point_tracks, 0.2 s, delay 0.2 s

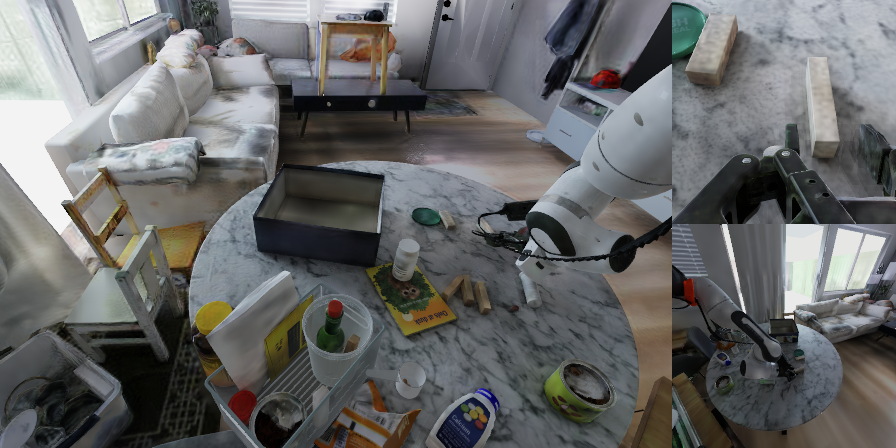R 440 33 897, -18 -7 98, 98 -8 17, 45. Camera 591, 5 -78 -63
0: (528.2, 240.9, 0.779)
1: (484.6, 236.9, 0.891)
2: (505.6, 234.8, 0.902)

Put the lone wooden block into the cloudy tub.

0: (528.0, 241.3, 0.780)
1: (485.1, 237.3, 0.892)
2: (504.6, 235.3, 0.903)
